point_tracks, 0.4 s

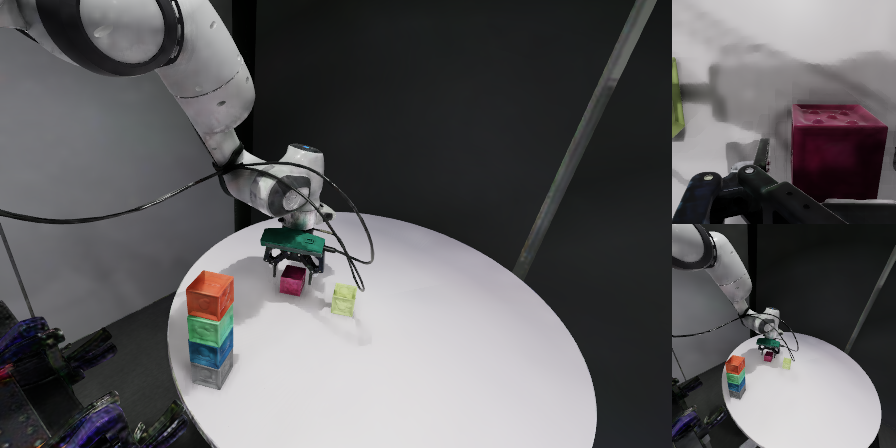R -111 143 875, -14 88 45, -98 -19 7, 88. Camera 573, 13 -88 -46
0: (296.9, 239.6, 0.820)
1: (313.3, 284.3, 0.871)
2: (272.2, 275.7, 0.878)

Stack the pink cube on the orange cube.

0: (296.9, 240.2, 0.822)
1: (313.6, 284.6, 0.873)
2: (272.6, 276.2, 0.880)
